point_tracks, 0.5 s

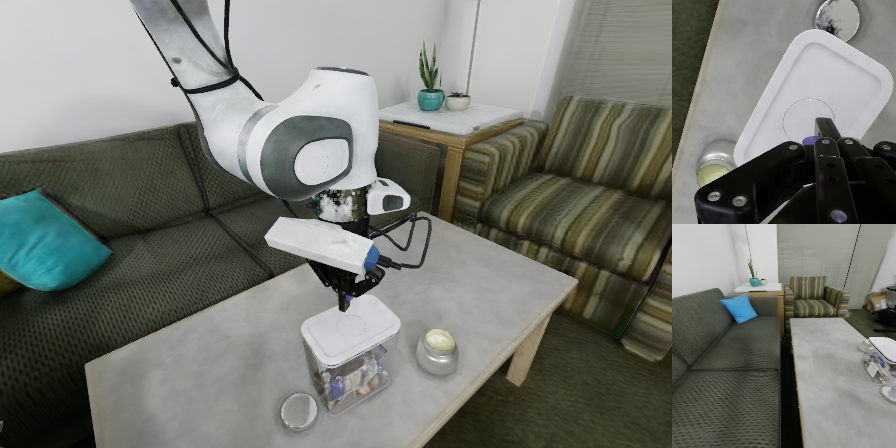R 14 129 545, 2 88 47, -86 -22 45, 0. Camera 606, -2 -87 -49
0: (344.0, 239.6, 0.489)
1: (349.8, 304.9, 0.541)
2: (339.1, 300.8, 0.550)

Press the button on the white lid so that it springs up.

0: (349.0, 246.3, 0.497)
1: (354.2, 308.8, 0.552)
2: (343.6, 304.6, 0.561)
